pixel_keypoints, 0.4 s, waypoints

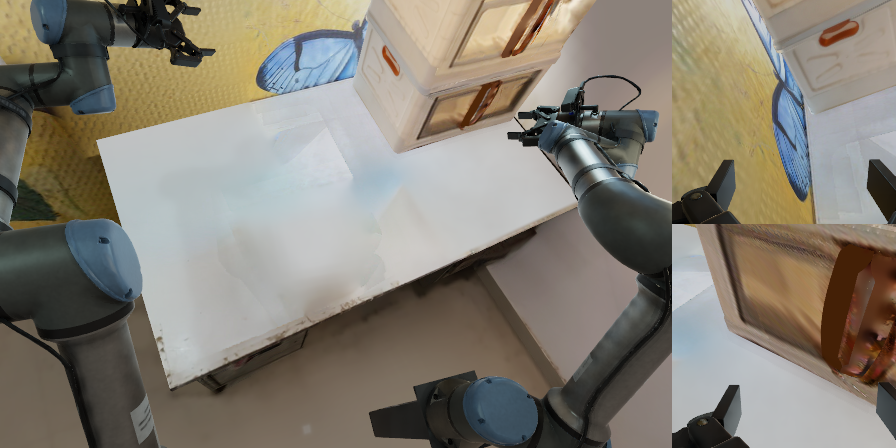R 497 -277 1131, -77 -16 62, 52 -72 46, 88. L -288 -428 896, 66 -27 70, 33 94 6, 88. Camera 1002, 14 -46 -88

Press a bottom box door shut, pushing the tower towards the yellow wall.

done
